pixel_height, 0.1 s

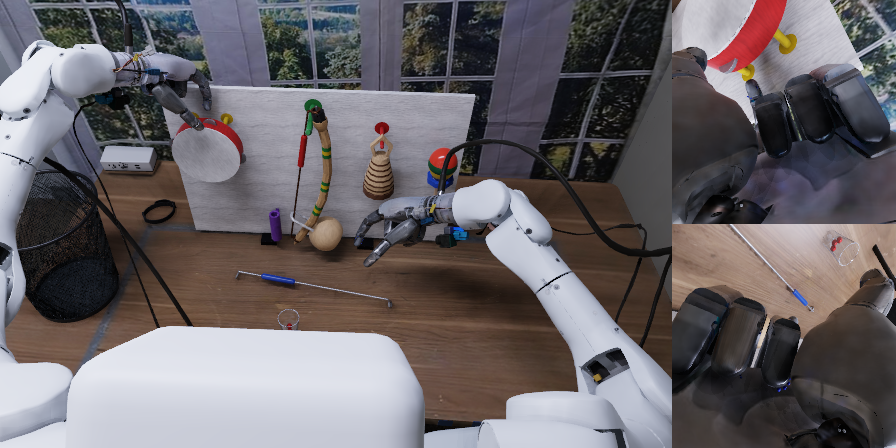R 63 759 670, -52 75 -41, 17 -38 -91, 80, tips -57 -123 227, -53 -218 228, -17 -149 123, 4 -150 118, 19 -160 112. L -261 560 849, 17 98 9, 5 -10 99, 45, tips -72 133 225, -72 188 225, -34 144 125, -13 145 122, 3 153 114. Camera 954, 0 71 71, 100 0 0

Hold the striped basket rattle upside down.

R368246205520486482502 L197109410501500500503t500500500i500499500
